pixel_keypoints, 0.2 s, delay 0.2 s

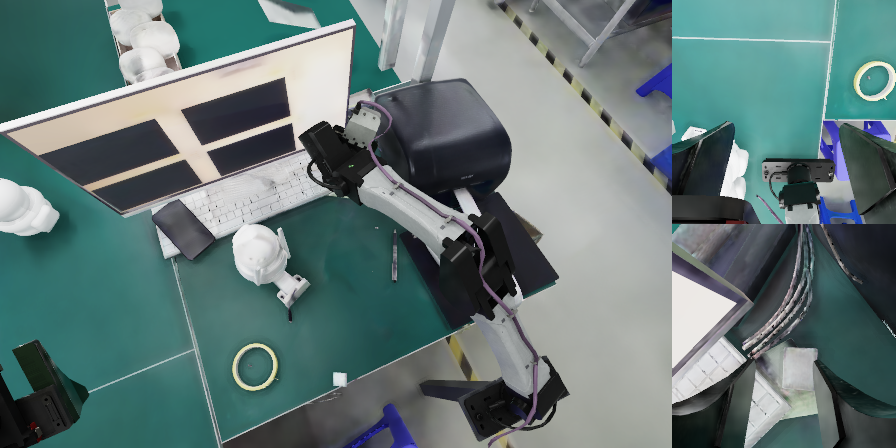R 26 -150 851, 18 -49 85, 93 38 2, 47. L -364 226 447, -18 -4 98, 92 -36 16, 87. Camera 806, 1 -39 -92

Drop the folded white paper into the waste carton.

R502435509498396508526415507 L133869500
